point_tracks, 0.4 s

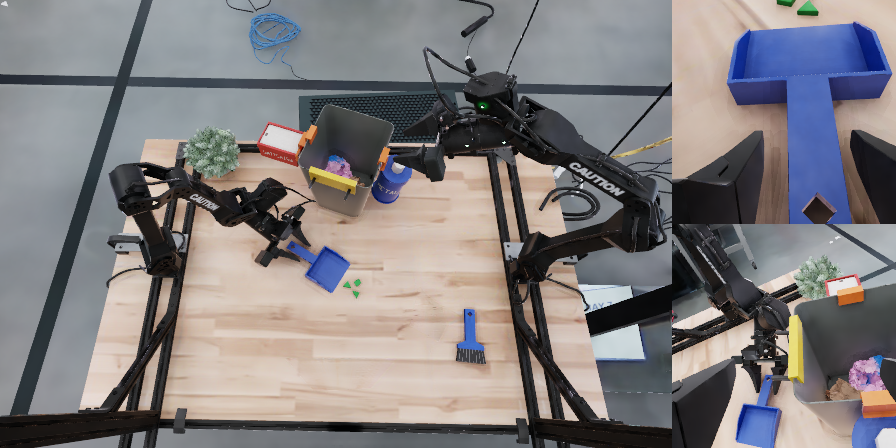R 134 -152 790, -86 4 51, 32 -73 60, 79. L -93 73 1070, 71 59 39, -52 81 -28, 43. Camera 1031, 0 -40 -92
0: (467.9, 136.7, 0.729)
1: (398.8, 162.0, 0.760)
2: (410.2, 130.6, 0.820)
10: (265.7, 224.6, 1.023)
11: (294.3, 261.5, 1.061)
12: (307.4, 241.6, 1.079)

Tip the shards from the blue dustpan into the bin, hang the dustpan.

10: (265.0, 224.3, 1.037)
11: (293.9, 262.1, 1.061)
12: (307.2, 242.6, 1.083)
